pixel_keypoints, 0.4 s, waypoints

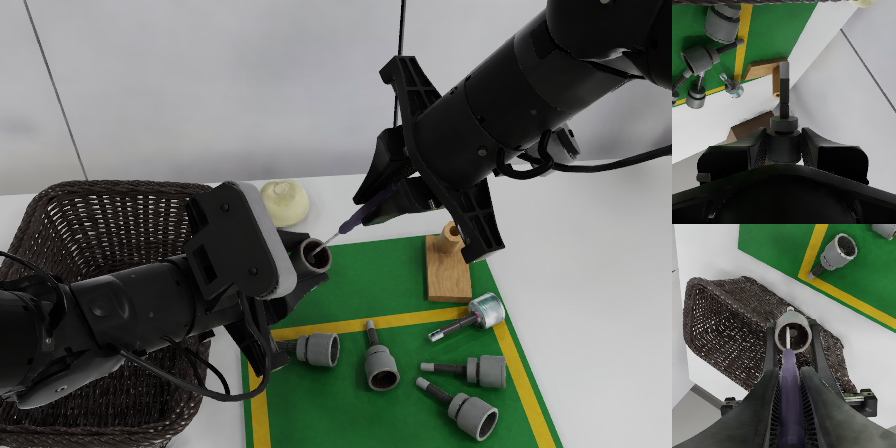R 31 -15 501, -54 42 73, 37 90 -25, 10. L -28 32 565, 68 -15 72, -42 -88 21, 30. Camera 583, 0 -71 -71

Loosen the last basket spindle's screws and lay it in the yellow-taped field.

R650343513532453508542490513 L345606500460539494471571505
